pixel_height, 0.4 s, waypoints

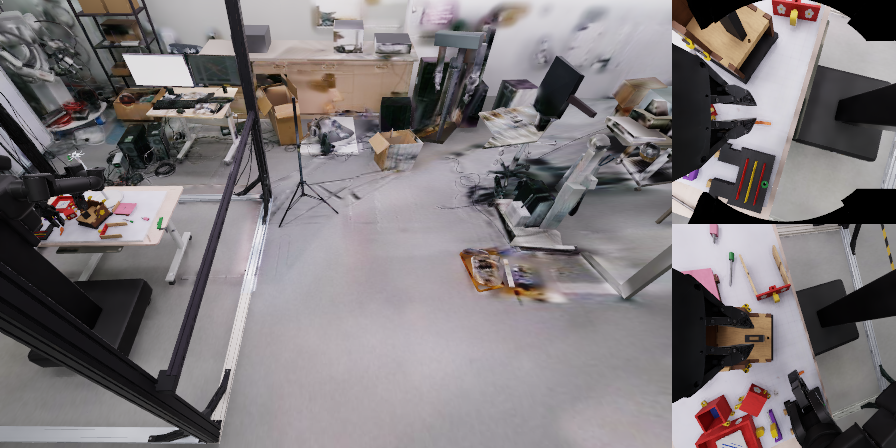R -1739 1569 1564, -7 97 -24, -96 0 28, 32. L -1889 1647 1478, 8 99 -8, -95 5 -30, 26. Camera 1713, 0 74 67, 100 0 0

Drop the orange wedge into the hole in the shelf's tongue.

R082208144500500500501 L058231034509517509499
